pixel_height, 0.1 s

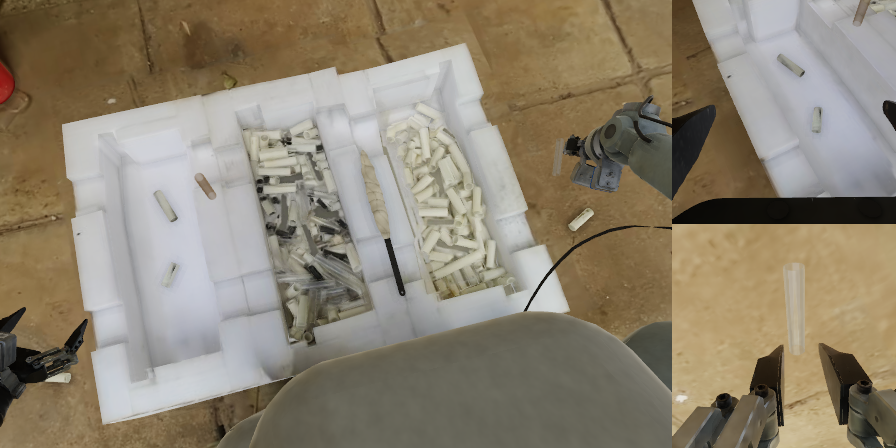R 541 1102 485, 7 94 33, -97 -1 23, 25. L -442 823 87, 15 61 78, 98 -1 -18, 101. Camera 1185, 0 96 27, 100 0 0

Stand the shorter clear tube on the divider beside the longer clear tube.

R569153077500499500519
